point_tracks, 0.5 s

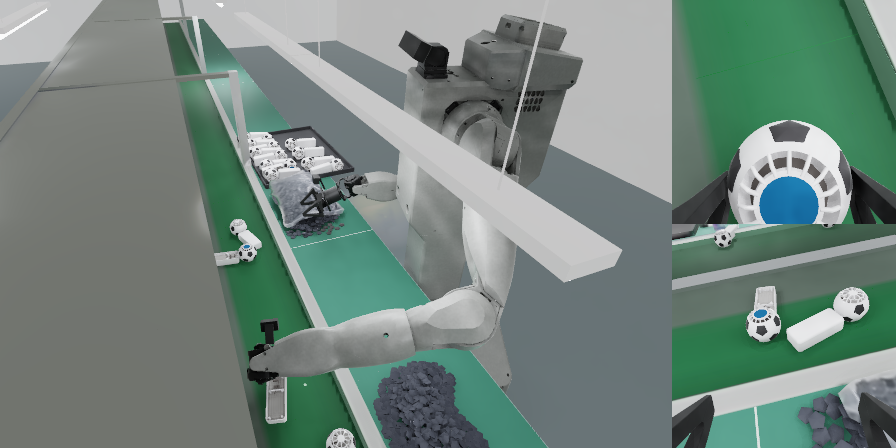R -120 -61 1546, -91 41 5, -16 -46 87, 89. L -155 362 1054, 0 32 95, 99 -10 3, 67. Camera 965, 0 -83 -56
0: (333.2, 195.2, 1.540)
1: (306.1, 214.5, 1.498)
2: (303.3, 202.2, 1.593)
10: (269.3, 363.0, 0.940)
11: (293.5, 360.7, 1.056)
12: (260.0, 364.5, 1.053)

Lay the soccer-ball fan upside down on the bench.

0: (331.4, 197.9, 1.509)
1: (308.7, 217.4, 1.434)
2: (300.1, 211.9, 1.533)
10: (269.1, 346.5, 0.953)
11: (284.1, 330.5, 1.073)
12: (267.1, 336.0, 1.072)
